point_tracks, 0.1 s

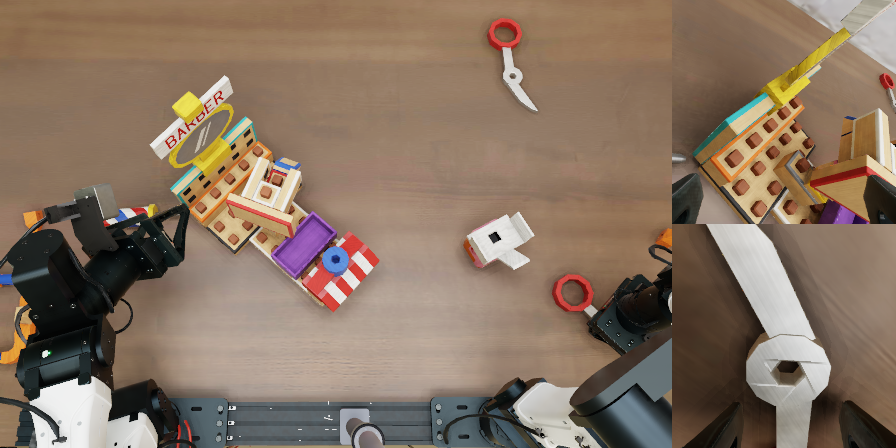R 415 150 875, -2 29 96, -71 67 -22, 49. L -234 -9 761, 35 -64 68, 82 -13 -55, 79. Camera 896, 1 -29 -96
0: (648.9, 310.6, 0.760)
1: (619.8, 306.0, 0.882)
2: (592.3, 337.8, 0.867)
10: (104.4, 280.7, 0.678)
11: (186.4, 211.9, 0.733)
12: (137.8, 222.3, 0.788)

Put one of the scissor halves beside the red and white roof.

0: (647.9, 309.8, 0.762)
1: (618.4, 304.1, 0.885)
2: (591.0, 336.5, 0.870)
10: (104.5, 280.7, 0.679)
11: (186.6, 211.9, 0.733)
12: (137.8, 222.5, 0.788)
